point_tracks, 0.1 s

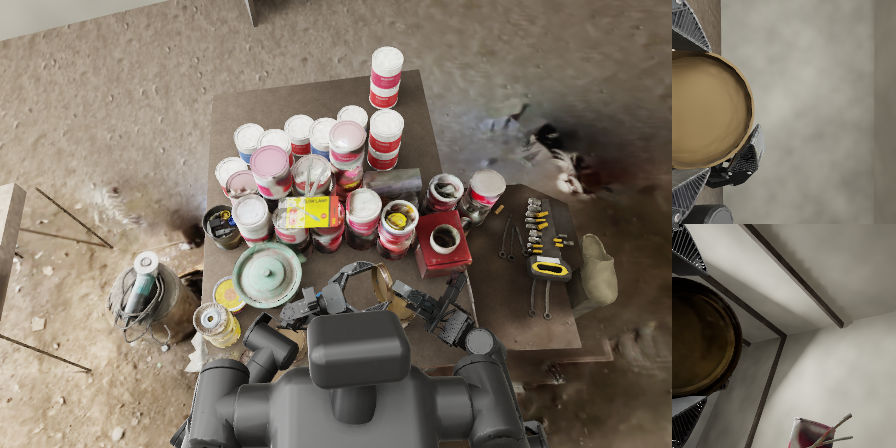R 112 134 1147, -80 -55 -24, -28 -3 96, 101. L 122 146 1145, 94 -35 -4, 30 86 -41, 98. Camera 1443, -2 -43 -90
0: (417.6, 301.9, 1.177)
1: (390.6, 281.1, 1.089)
2: (372.6, 274.4, 1.206)
10: (340.1, 299.1, 1.150)
11: (393.7, 304.7, 1.121)
12: (377.2, 261.3, 1.169)

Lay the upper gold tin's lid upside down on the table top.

0: (416.9, 302.5, 1.177)
1: (390.8, 281.9, 1.085)
2: (371.4, 274.7, 1.208)
10: (340.0, 299.0, 1.149)
11: (392.7, 302.1, 1.123)
12: (378.0, 263.6, 1.165)
